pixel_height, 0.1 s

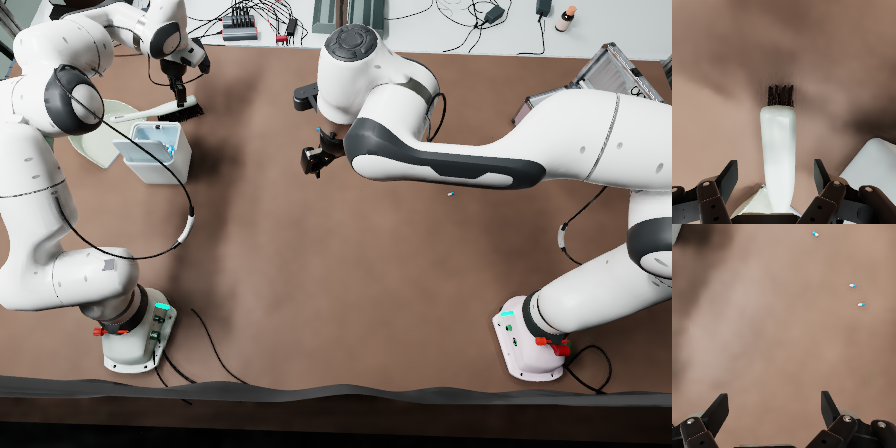R 11 744 460, -3 100 8, 91 0 41, 90. L -499 1038 901, -24 96 -10, 42 1 -91, 76. Camera 1131, 1 91 40, 100 -1 0

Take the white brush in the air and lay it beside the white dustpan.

R336167387500500500501 L176087137500500499510
